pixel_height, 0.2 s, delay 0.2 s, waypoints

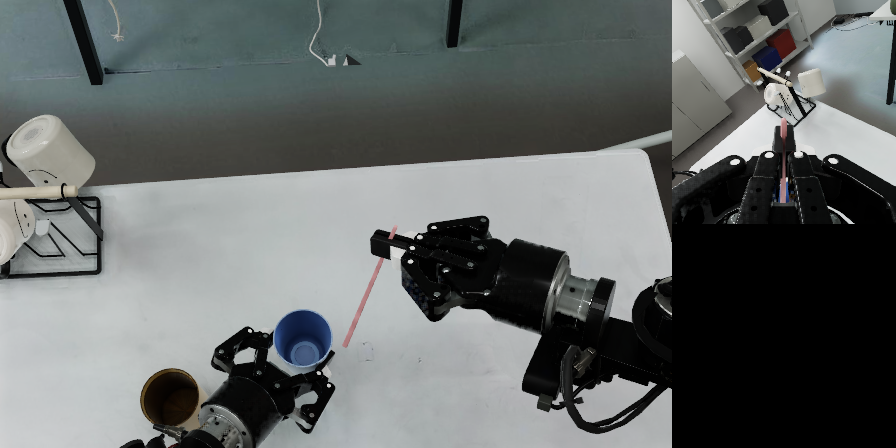R 46 666 261, -87 29 39, 48 41 78, 5. L -36 897 225, 49 51 71, -82 0 57, 64. Camera 1021, 0 92 39, 100 0 0

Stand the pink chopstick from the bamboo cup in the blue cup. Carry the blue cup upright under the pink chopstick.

R409255313496499499495 L358364084501512499460
